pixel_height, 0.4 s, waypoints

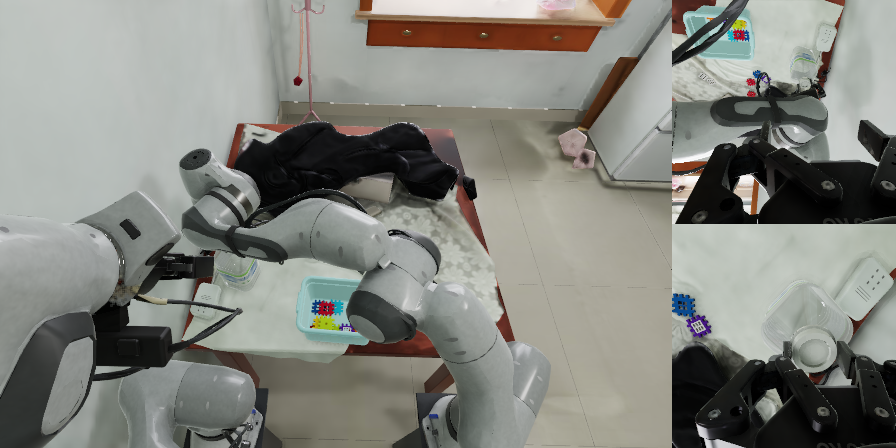R -286 909 561, -1 100 1, -90 -1 -43, 50. L -232 494 268, 1 87 50, -100 0 2, 87. Camera 1118, 1 82 57, 100 -2 0

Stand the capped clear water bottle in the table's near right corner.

R229241232498532499460 L174264624500500500500
